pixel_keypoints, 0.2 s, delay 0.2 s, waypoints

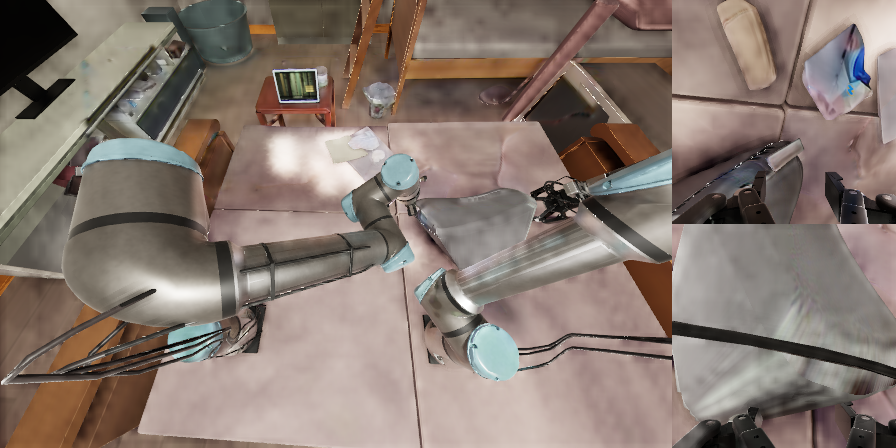R 750 -47 754, -39 34 86, 3 -92 38, 68. L 267 -86 686, 43 9 90, -18 -97 18, 56. Camera 766, -2 -42 -91

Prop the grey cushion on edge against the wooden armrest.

R730462496690500495682466501 L571453506572449506577482503
